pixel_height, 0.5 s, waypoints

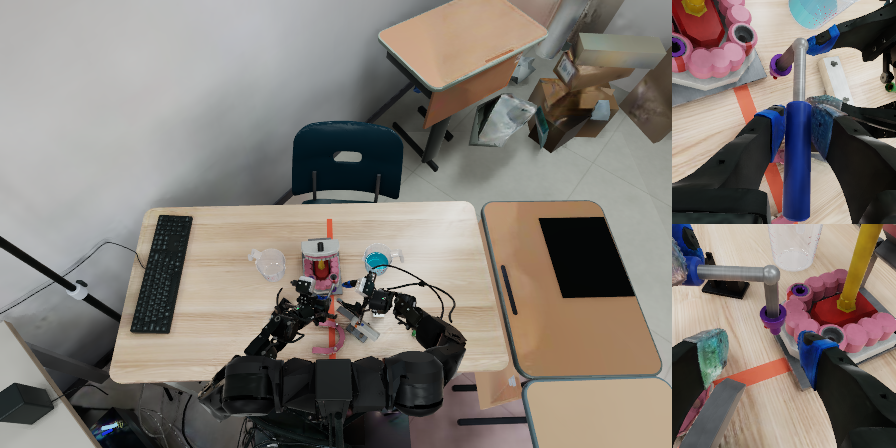R 30 1183 422, -89 32 31, 33 1 94, 43. L -14 1154 390, 54 61 58, 84 -42 -34, 16. Camera 1295, 1 87 49, 100 -1 0

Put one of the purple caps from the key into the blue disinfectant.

R334289103501501500501 L326300140500501500484
